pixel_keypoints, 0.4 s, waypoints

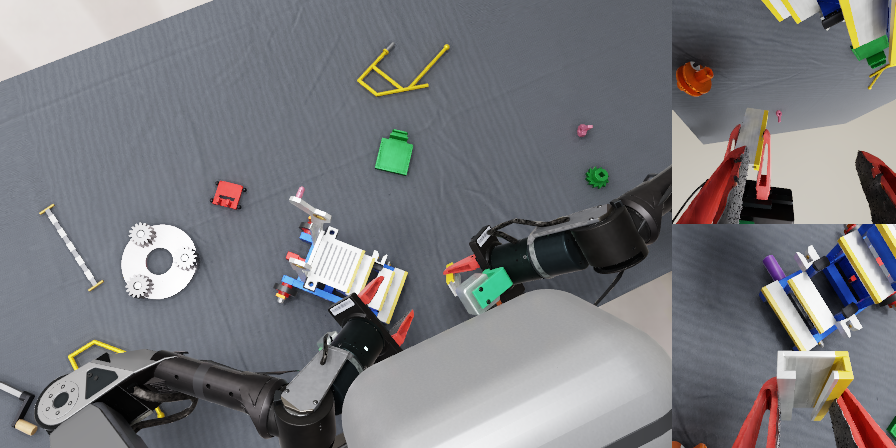R 185 80 764, -60 28 75, -53 -84 -12, 26. L 79 108 716, 47 -44 76, -63 -77 -5, 56. Camera 923, 0 -23 -97

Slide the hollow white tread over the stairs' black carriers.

R691553500625587498618570502 L555711497587596476614659481
